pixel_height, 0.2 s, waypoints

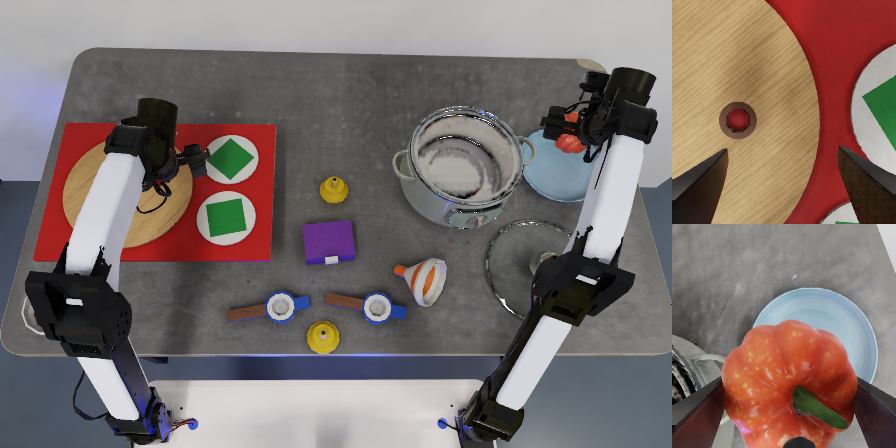R 488 781 523, 17 85 50, 97 -5 -26, 74. L -292 843 450, -11 94 32, 95 0 32, 67. Camera 993, 3 92 38, 100 -3 0

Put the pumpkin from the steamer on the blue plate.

R584132201504505501486 L172175151500500500499
